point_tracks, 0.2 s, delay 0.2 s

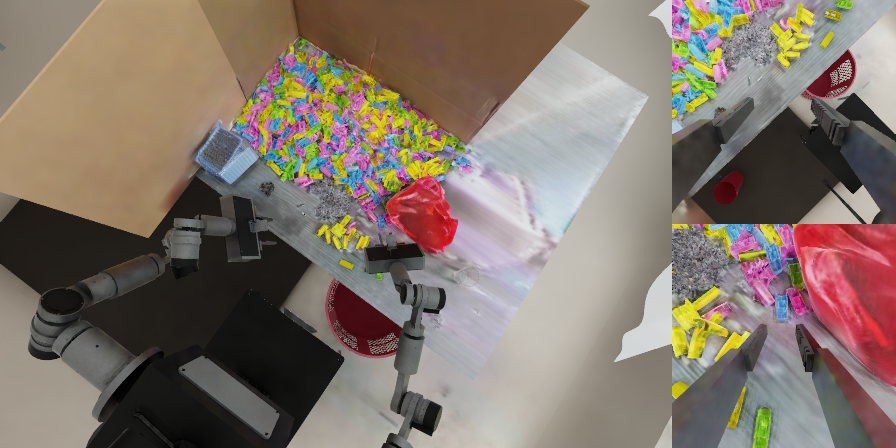R 155 39 1187, -5 -42 90, 100 -8 2, 30. L -184 21 1062, 40 7 91, 17 97 -16, 60. Camera 1232, 0 -16 -99
0: (392.4, 255.5, 1.078)
1: (377.4, 237.1, 1.186)
2: (393.4, 235.8, 1.187)
10: (243.9, 228.8, 0.953)
11: (272.8, 245.4, 1.056)
12: (268.6, 217.7, 1.068)

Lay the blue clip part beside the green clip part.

0: (390.6, 248.9, 1.104)
1: (375.0, 232.0, 1.212)
2: (390.7, 229.9, 1.214)
10: (243.9, 228.8, 0.953)
11: (272.8, 245.5, 1.056)
12: (268.6, 217.6, 1.068)
